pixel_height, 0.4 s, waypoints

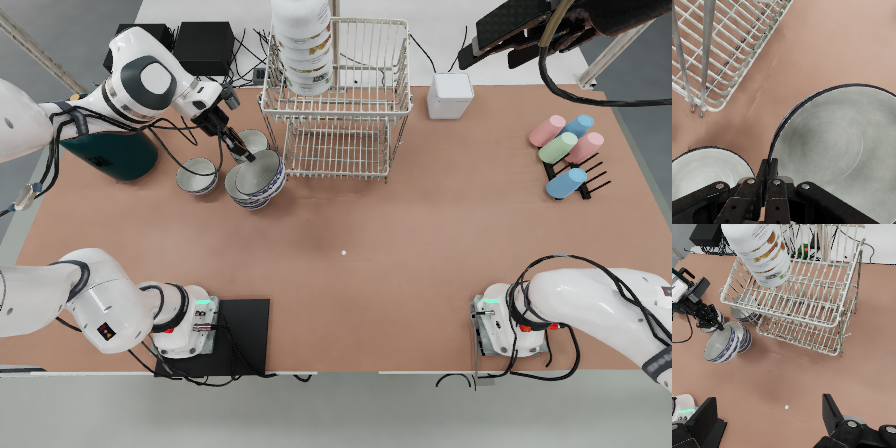R 188 242 313, -40 84 37, 90 28 34, 89. L -266 652 462, 47 85 -23, 38 -43 -82, 4. Camera 936, -1 93 36, 100 2 0

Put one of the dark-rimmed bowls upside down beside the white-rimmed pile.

R429057686500502502501 L270162342487481463496
